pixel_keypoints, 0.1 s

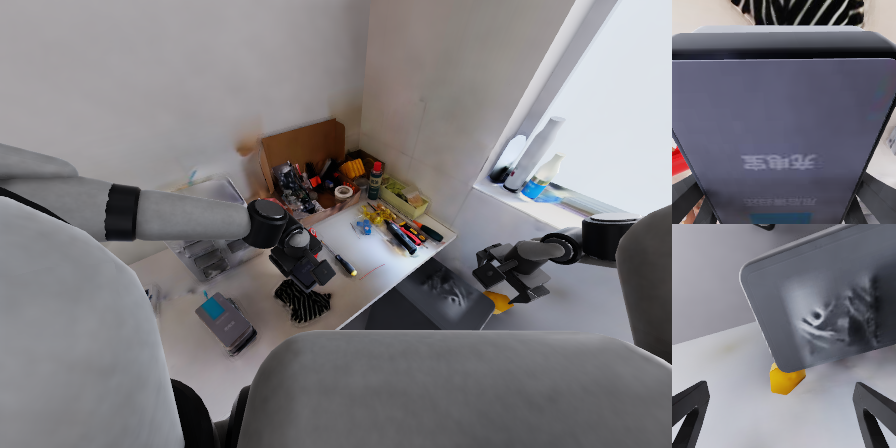R 399 150 529, 0 70 71, -34 -67 66, 89. L -103 106 563, -14 60 79, -68 52 -51, 67. Base. Camera 620, 0 -70 -71

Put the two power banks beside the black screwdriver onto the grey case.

R690547500 L447532484438583489458557478
